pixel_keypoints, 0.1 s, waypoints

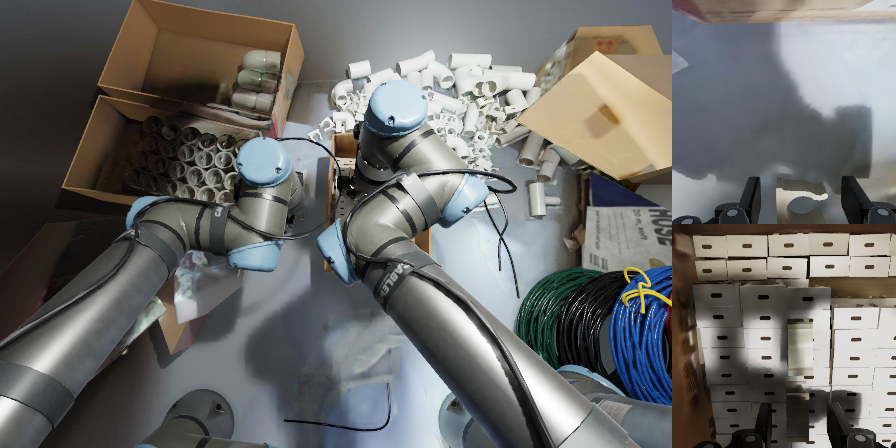R 69 -54 665, -1 28 96, 100 6 -1, 40. L -103 -34 729, -1 17 99, 23 -96 17, 56. Camera 730, 1 -17 -99

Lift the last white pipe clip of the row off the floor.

R539428487518462489542464490 L451461500461469496457490505
